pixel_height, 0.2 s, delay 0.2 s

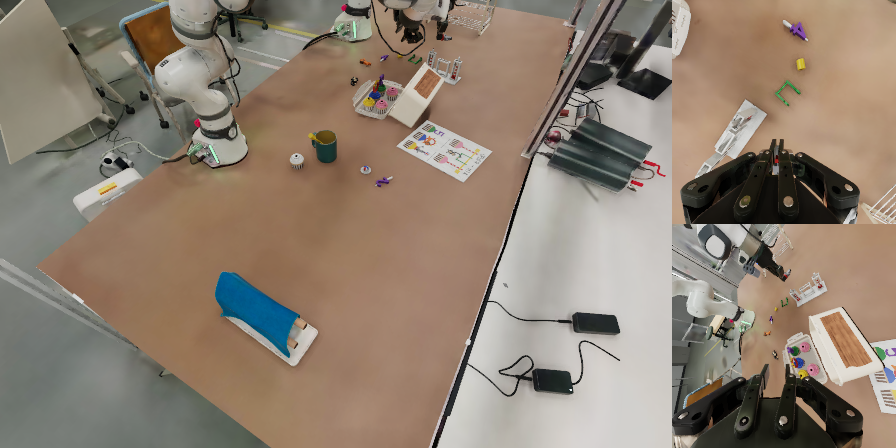R 206 536 1173, -6 75 66, 56 57 -60, 30. L 446 733 1574, 2 100 1, 4 -1 100, 7. Camera 858, -2 81 59, 100 3 0

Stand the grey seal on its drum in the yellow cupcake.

R403030331507497501500 L438024186494509497493
